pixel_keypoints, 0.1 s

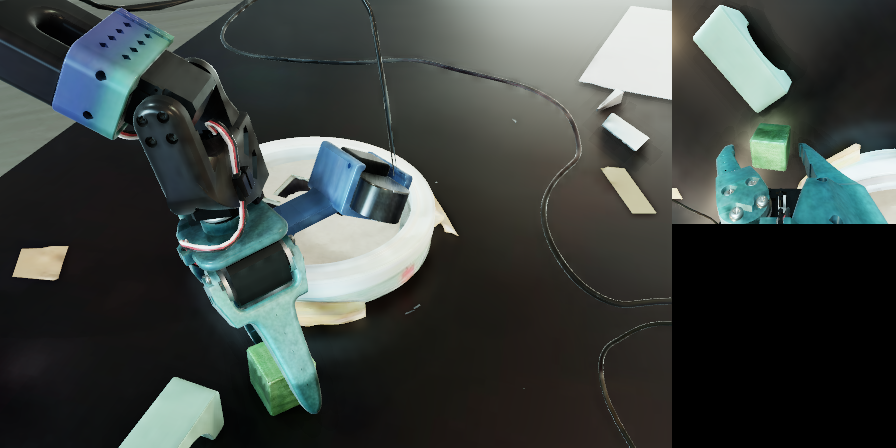R -34 73 382, 21 82 53, -49 -38 79, 55. Camera 306, -1 -80 -60

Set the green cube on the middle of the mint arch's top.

R378432502454723548430677460
